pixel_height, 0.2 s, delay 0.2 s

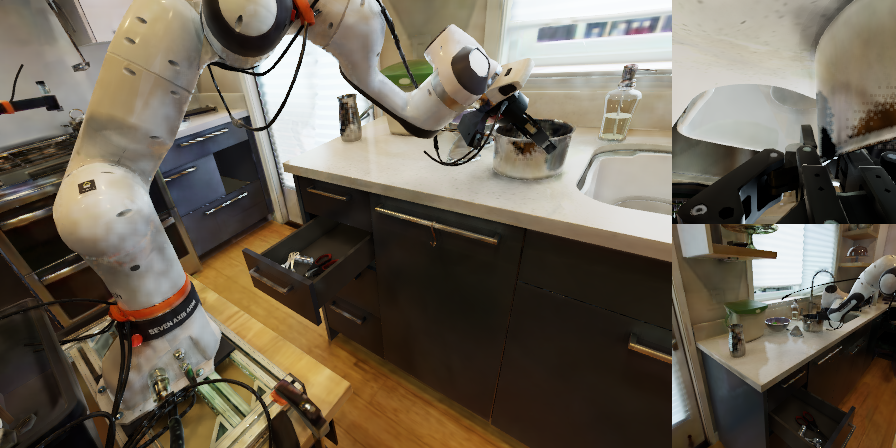R 437 290 722, 69 72 -10, 14 0 99, 10. Camera 377, -7 51 86, 99 14 0

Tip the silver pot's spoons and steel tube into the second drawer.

R546147086500500501528
